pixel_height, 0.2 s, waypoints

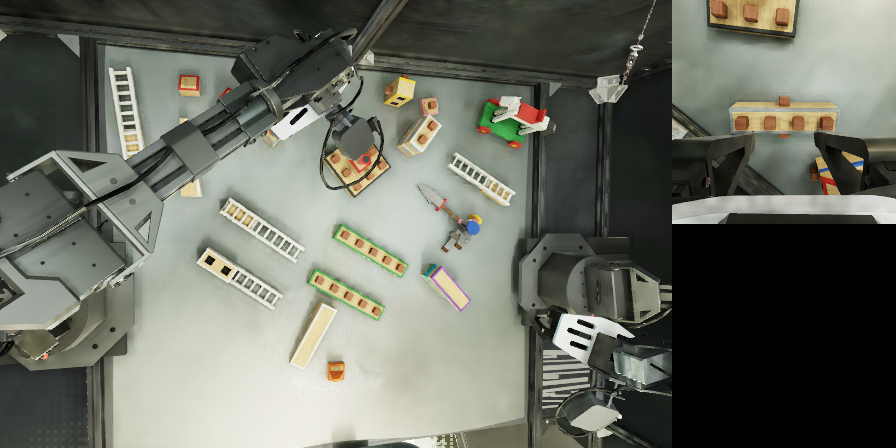R 470 514 -174, -1 100 -1, 94 1 -35, 34. L 89 635 171, 0 100 0, -70 0 -71, 54. Camera 711, 24 97 -4, 97 -24 0

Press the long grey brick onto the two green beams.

R544319197500500500501 L295107065500500500501
